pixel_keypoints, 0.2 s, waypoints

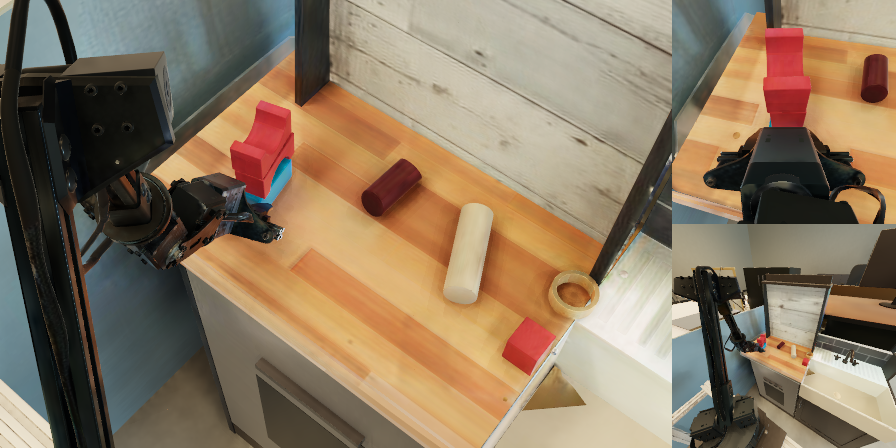R -85 -14 777, 30 -16 94, 91 36 -23, 28. Camera 657, 0 -55 -83

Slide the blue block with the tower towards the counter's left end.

R346508501374455503440495498
